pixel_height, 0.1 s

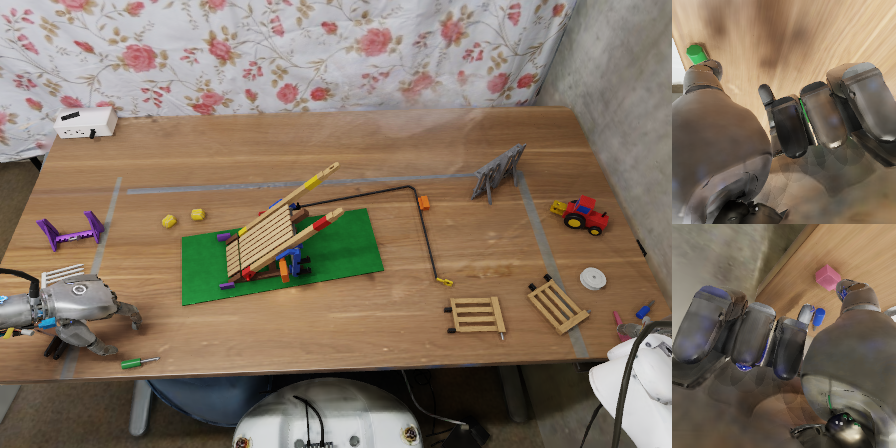R 594 857 325, 0 97 26, -100 0 -1, 32, tips -46 -144 240, -43 -184 240, -19 -147 138, 2 -149 134, 22 -157 126. L -418 851 313, 7 99 -10, 49 5 87, 43, tips -76 142 227, -75 196 227, -35 155 127, -17 158 124, 2 165 116. Camera 896, 0 83 56, 100 0 0

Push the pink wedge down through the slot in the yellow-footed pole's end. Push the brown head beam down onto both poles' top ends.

R636332039500500500502t500500500i500500500m500500500r500500500l500500500 L118337044501497502499t500500500i500500500
